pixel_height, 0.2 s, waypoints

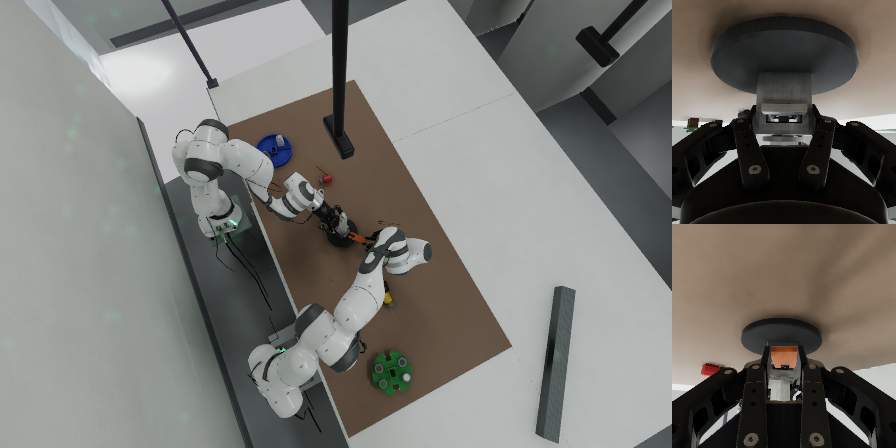R 138 1367 358, -58 75 32, -46 2 -89, 29. L 26 1392 424, 66 56 -50, 60 1 80, 55. Camera 1453, 0 95 31, 100 0 0

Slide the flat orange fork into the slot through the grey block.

R366242093498497502471 L341229061500500500460
